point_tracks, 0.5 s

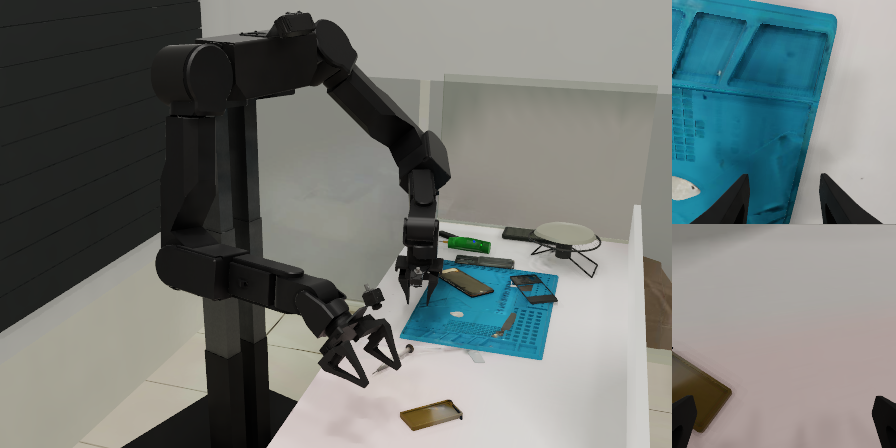R 72 248 1284, 63 69 -35, -59 13 -80, 99. L 183 168 1700, -1 94 33, -98 -6 17, 39. Base. Camera 797, 0 -94 -34
0: (334.1, 319.0, 1.326)
1: (397.4, 361.7, 1.332)
2: (359.2, 381.8, 1.237)
10: (420.3, 249.2, 1.661)
11: (404.8, 298.3, 1.705)
12: (431.3, 300.4, 1.695)
base: (0.000, 0.000, 0.000)

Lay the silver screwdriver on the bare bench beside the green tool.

0: (334.0, 319.0, 1.326)
1: (397.4, 361.7, 1.332)
2: (359.0, 381.8, 1.236)
10: (409.6, 261.0, 1.600)
11: (394.4, 310.5, 1.650)
12: (420.6, 315.2, 1.629)
